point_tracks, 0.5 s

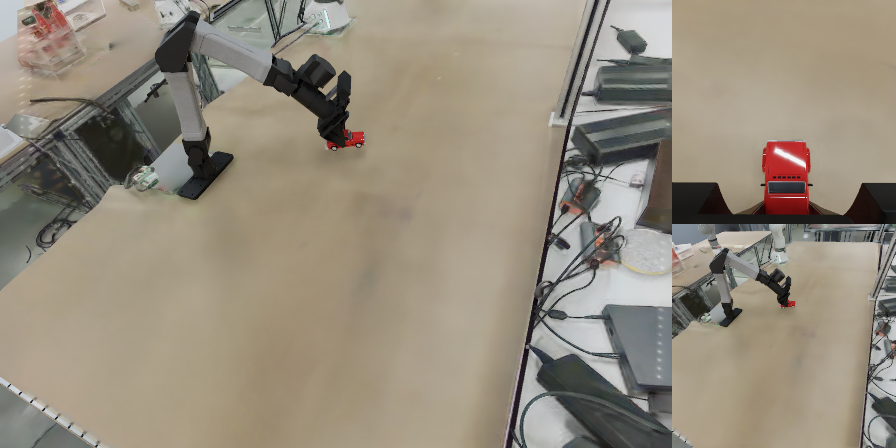R 16 -240 1149, 75 46 48, -4 75 -66, 36. Camera 749, -15 -66 -74
0: (308.8, 114.7, 1.092)
1: (342.0, 133.8, 1.167)
2: (341.3, 145.8, 1.130)

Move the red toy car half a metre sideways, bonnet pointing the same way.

0: (305.1, 112.9, 1.086)
1: (337.8, 136.6, 1.151)
2: (337.5, 140.8, 1.138)
